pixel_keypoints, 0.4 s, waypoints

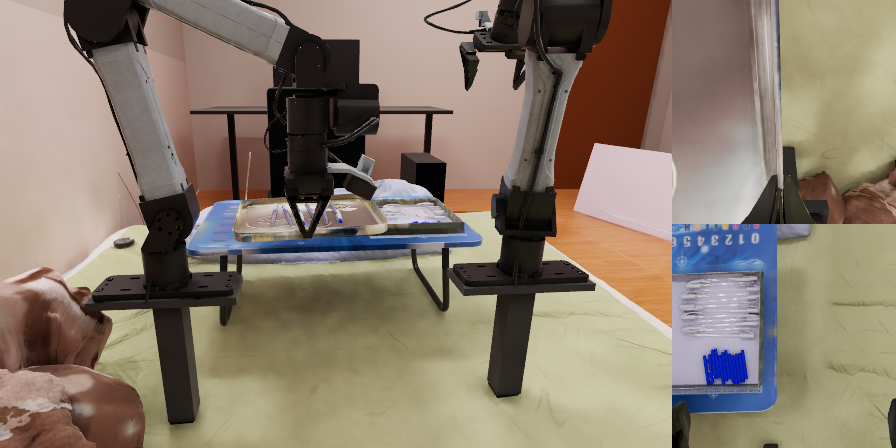R 315 -286 880, -3 72 70, 100 -3 8, 98. L -43 7 664, -1 96 29, 13 29 -95, 2. Camera 295, 0 -95 -30

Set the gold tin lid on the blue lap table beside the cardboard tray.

R673197500 L416381685419482680420479670
